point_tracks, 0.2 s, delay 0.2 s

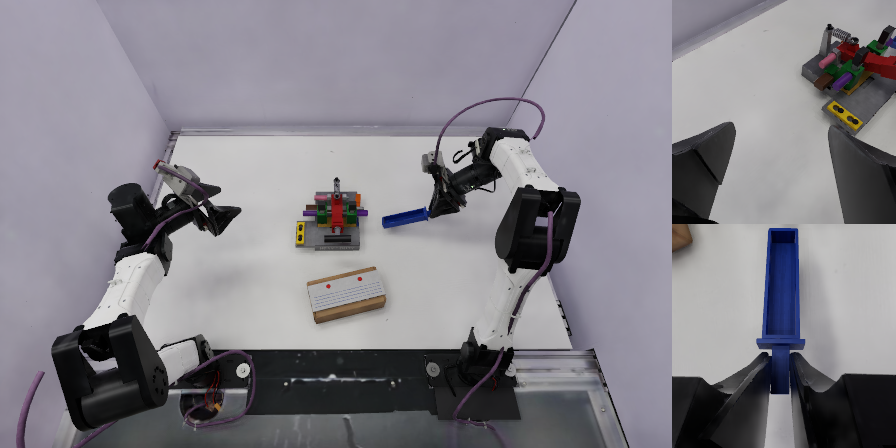R 252 -38 889, -72 41 56, 8 -75 66, 14. L -256 -58 784, 70 -53 48, 71 61 -35, 80. Camera 853, 1 -51 -86
0: (475.9, 187.6, 0.821)
1: (433.1, 214.0, 0.878)
2: (431.8, 204.7, 0.900)
10: (176.9, 226.8, 0.726)
11: (238.1, 211.9, 0.766)
12: (212.2, 186.6, 0.801)

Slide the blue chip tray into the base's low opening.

0: (459.7, 211.5, 0.916)
1: (415.3, 222.7, 0.945)
2: (414.4, 216.5, 0.955)
10: (176.9, 226.8, 0.726)
11: (238.1, 211.9, 0.766)
12: (212.1, 186.4, 0.801)
